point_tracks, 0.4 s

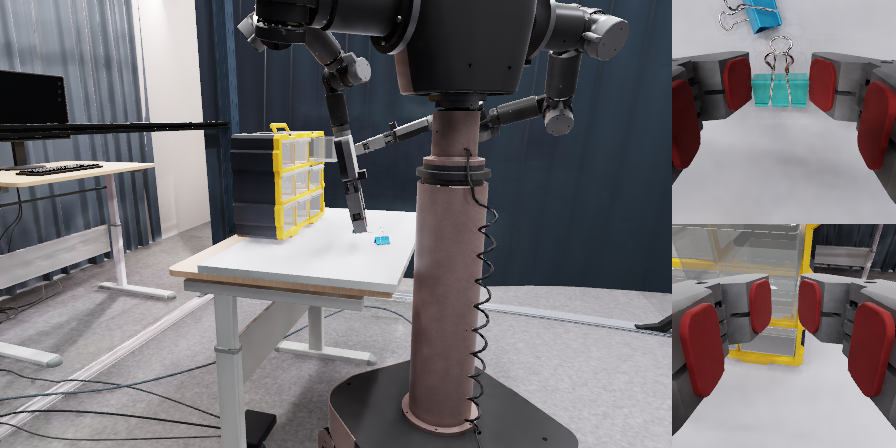R 65 -255 1562, -93 30 23, 17 -22 96, 26. L 72 13 1289, 20 96 21, -12 23 -96, 38. Camera 355, 0 -97 -23
0: (387.8, 138.3, 1.535)
1: (354.0, 150.7, 1.540)
2: (355.6, 149.9, 1.584)
10: (353.0, 187.5, 1.264)
11: (360.5, 231.0, 1.261)
12: (361.9, 226.0, 1.317)

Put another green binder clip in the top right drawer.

0: (387.8, 139.5, 1.533)
1: (353.9, 151.7, 1.538)
2: (355.6, 150.9, 1.582)
10: (352.7, 179.3, 1.262)
11: (360.2, 222.8, 1.258)
12: (361.6, 218.3, 1.314)
